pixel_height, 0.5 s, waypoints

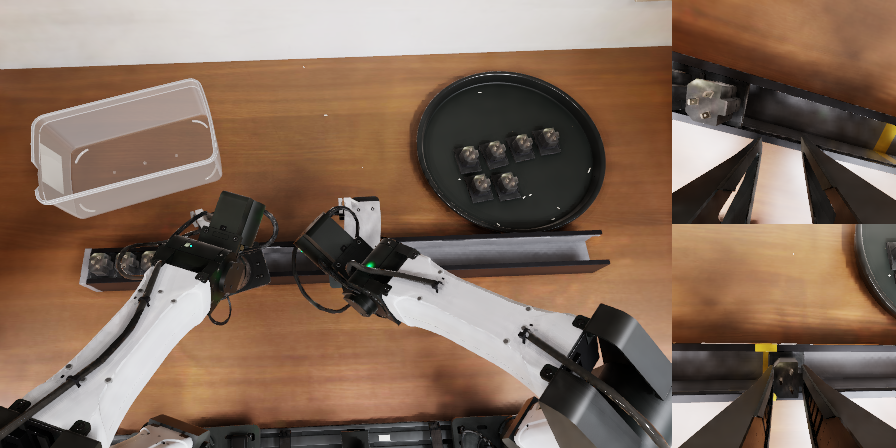R 37 713 228, 3 87 49, 100 -5 4, 29. L -164 720 195, -8 97 24, 95 0 32, 39. Camera 792, -1 93 36, 100 1 0

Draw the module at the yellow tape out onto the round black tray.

R424248088502496501497 L238284056492501503500
